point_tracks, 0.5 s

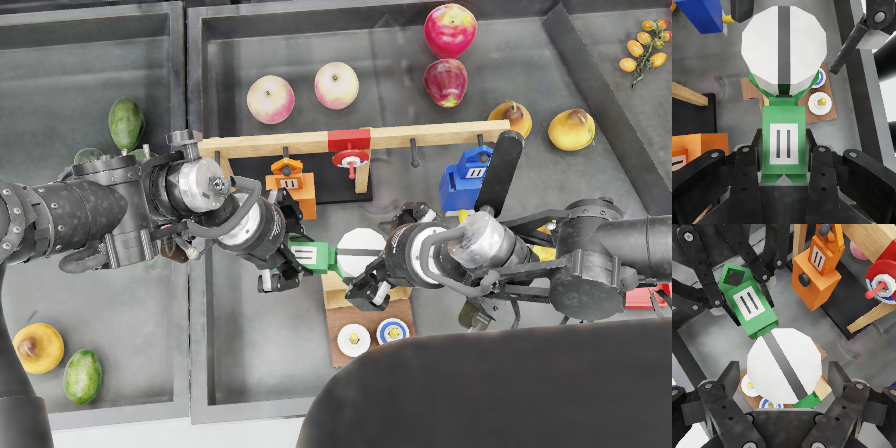R 40 42 847, -42 5 91, 53 -80 29, 85. L -44 45 872, 43 31 85, -3 95 -32, 39. Camera 1053, 0 -33 -94
0: (413.8, 255.3, 0.738)
1: (345.2, 288.5, 0.832)
2: (386.3, 224.4, 0.862)
10: (257.2, 230.6, 0.770)
11: (302.8, 278.0, 0.863)
12: (305.0, 236.2, 0.882)

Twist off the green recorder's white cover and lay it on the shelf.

0: (407.5, 254.1, 0.748)
1: (340.4, 287.0, 0.842)
2: (381.0, 223.3, 0.871)
10: (257.3, 230.8, 0.770)
11: (303.6, 264.1, 0.869)
12: (304.4, 249.9, 0.875)
